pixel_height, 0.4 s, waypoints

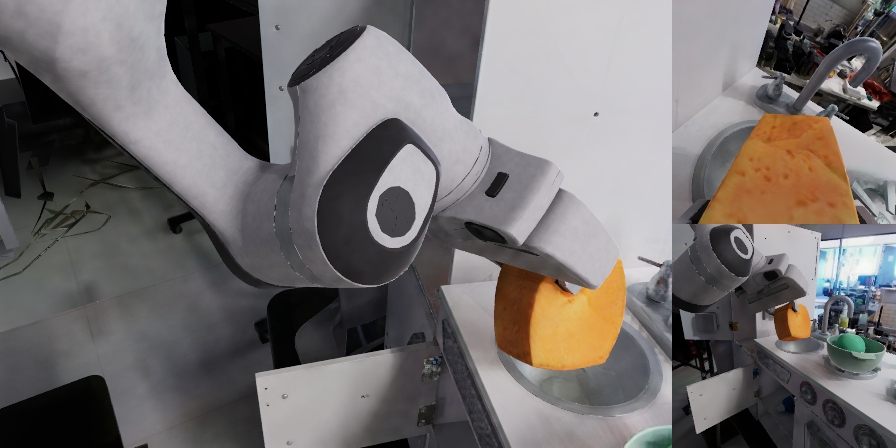R 186 336 422, 68 73 6, 46 -36 -81, 53. Camera 540, 0 56 83, 100 0 0

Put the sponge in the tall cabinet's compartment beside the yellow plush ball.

R380261199520497500495
